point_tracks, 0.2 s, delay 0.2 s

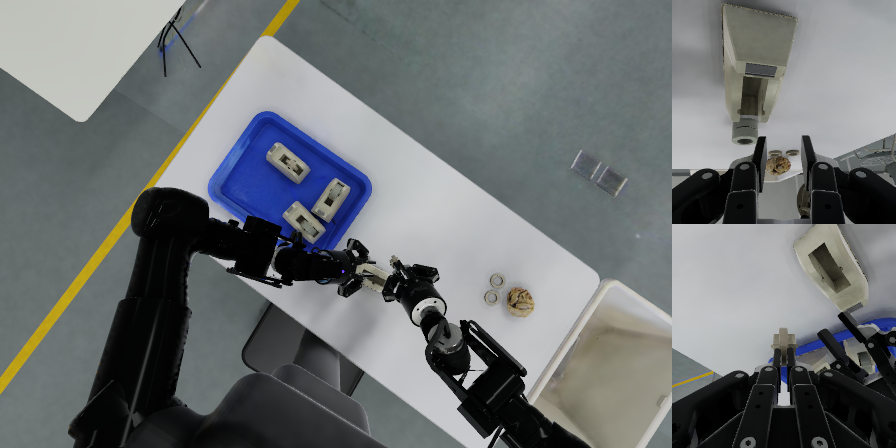R 146 100 841, -19 -42 89, -92 40 -1, 8. L 82 110 897, 66 11 74, 20 -98 -4, 30. Camera 1003, 0 -3 -100
0: (419.2, 297.9, 0.734)
1: (404.3, 264.6, 0.841)
2: (393.3, 269.4, 0.841)
10: (337.0, 267.4, 0.808)
11: (371.3, 258.5, 0.896)
12: (367.1, 278.2, 0.898)

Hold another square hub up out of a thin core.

0: (421.9, 295.1, 0.718)
1: (410.1, 260.8, 0.825)
2: (401.5, 262.5, 0.824)
10: (330.8, 269.7, 0.819)
11: (374.3, 254.3, 0.876)
12: (375.3, 274.7, 0.876)
